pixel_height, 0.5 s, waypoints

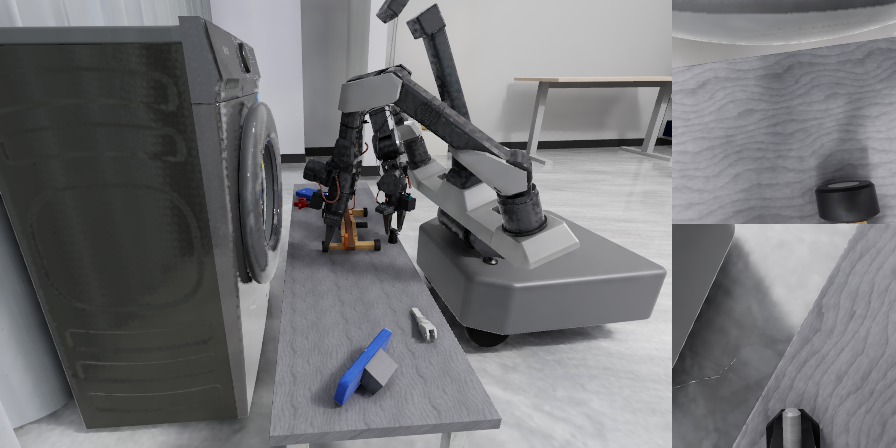R 168 431 1020, 0 100 1, -82 1 -57, 34. L -21 413 914, -23 97 5, 9 -3 100, 38. Camera 770, 0 37 93, 100 1 0

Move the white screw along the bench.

R394216385498501501501 L337266352481544490499
